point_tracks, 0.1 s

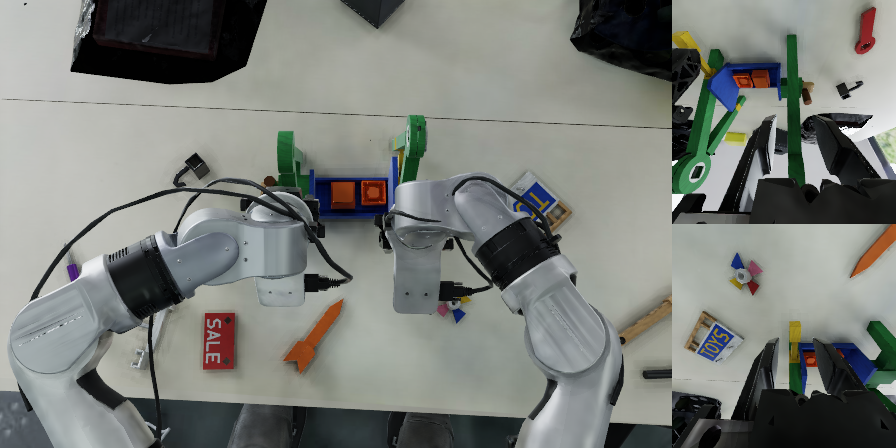R 87 25 773, 0 22 98, -100 -1 0, 36. L -55 -19 712, 0 -23 97, -100 -2 0, 37. Camera 834, 0 -24 -97
0: (420.4, 223.2, 0.656)
1: (430.4, 244.9, 0.773)
2: (384.3, 244.3, 0.773)
10: (277.4, 233.2, 0.595)
11: (261.8, 206.7, 0.712)
12: (312.7, 207.7, 0.712)

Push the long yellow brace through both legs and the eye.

0: (419.7, 222.4, 0.654)
1: (430.1, 244.1, 0.772)
2: (383.6, 243.9, 0.772)
10: (274.4, 252.9, 0.590)
11: (277.4, 221.7, 0.706)
12: (295.3, 222.6, 0.706)
